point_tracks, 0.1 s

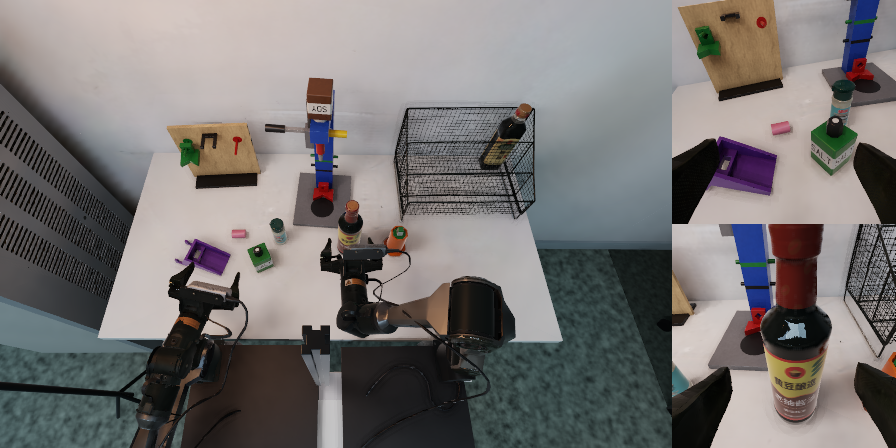R 34 48 889, -3 -64 76, 100 -1 3, 92. L -284 115 841, 12 -67 73, 97 23 5, 100. Camera 965, 2 -46 -89
0: (352.9, 280.8, 0.798)
1: (326.9, 243.7, 0.887)
2: (372.4, 243.4, 0.891)
10: (193.1, 317.2, 0.753)
11: (239.7, 278.9, 0.844)
12: (189.0, 267.3, 0.838)

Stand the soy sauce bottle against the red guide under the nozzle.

0: (351.7, 277.8, 0.804)
1: (327.3, 240.4, 0.894)
2: (372.4, 240.8, 0.896)
